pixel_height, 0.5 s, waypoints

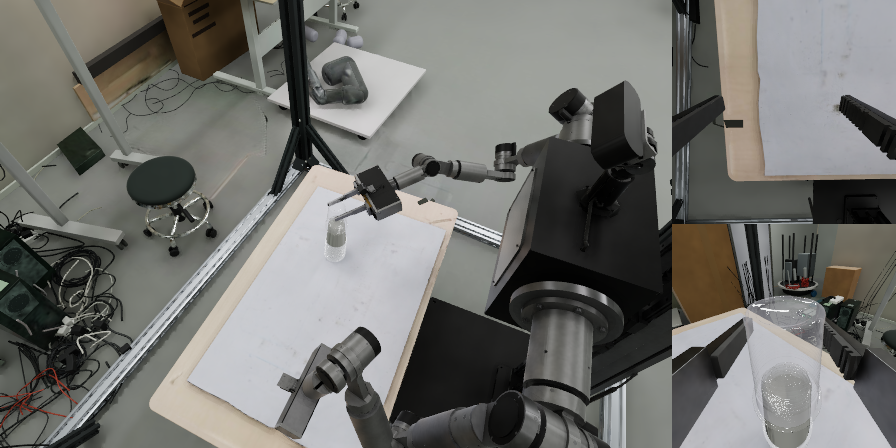R -2 862 711, -91 21 -35, -35 1 94, 52. L -88 906 216, -26 96 13, 43 0 90, 92. Camera 1111, 0 79 61, 100 0 0

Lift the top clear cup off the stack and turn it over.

R335198303500500500497 L295398206
